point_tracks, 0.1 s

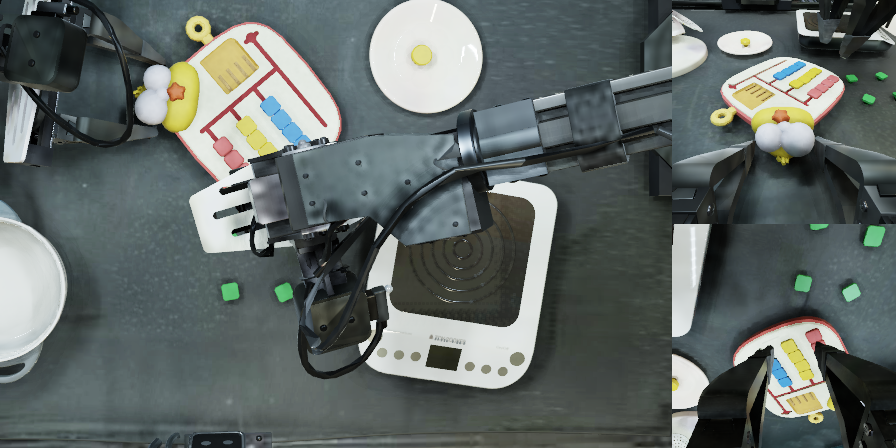R -40 -31 823, -13 -2 99, -96 27 -12, 31. L -158 -108 853, 81 15 57, -14 99 -6, 51. Camera 884, 11 0 -99
0: (299.8, 182.0, 0.704)
1: (316.4, 177.5, 0.826)
2: (255.8, 194.0, 0.820)
10: (3.5, 60.0, 0.784)
11: (140.4, 135.8, 0.851)
12: (152.9, 52.5, 0.855)

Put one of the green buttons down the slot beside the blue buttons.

0: (295.7, 217.4, 0.706)
1: (315.6, 213.9, 0.828)
2: (252.5, 219.9, 0.822)
10: (3.6, 60.2, 0.784)
11: (143.7, 114.5, 0.852)
12: (149.8, 74.1, 0.854)
